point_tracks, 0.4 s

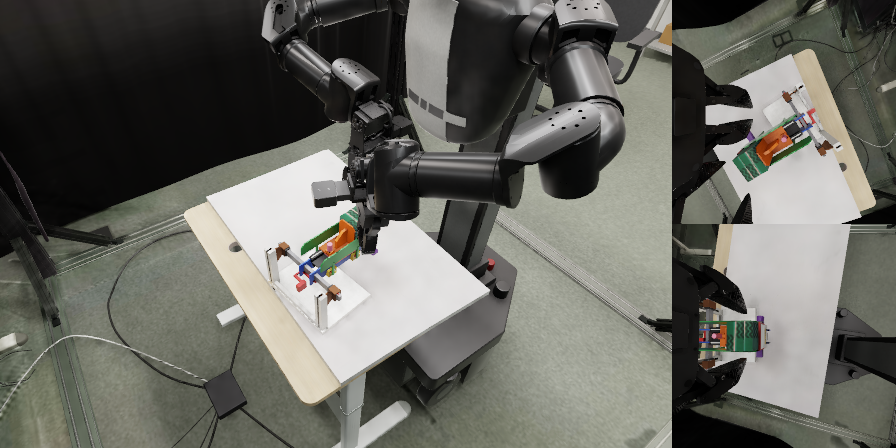R 72 -45 1122, -2 73 68, 68 51 -53, 84. L 64 54 1014, -9 64 76, -17 -77 62, 20. Camera 964, 0 -72 -70
0: (367.2, 168.5, 1.040)
1: (350.0, 197.1, 1.149)
2: (378.9, 216.7, 1.094)
10: (371.4, 213.5, 0.922)
11: (361.8, 240.5, 1.026)
12: (365.4, 254.3, 1.001)

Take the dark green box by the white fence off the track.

0: (367.3, 168.7, 1.039)
1: (350.0, 197.3, 1.148)
2: (379.0, 217.0, 1.094)
10: (380.8, 224.5, 0.901)
11: (371.4, 247.5, 1.010)
12: (369.9, 262.6, 0.985)
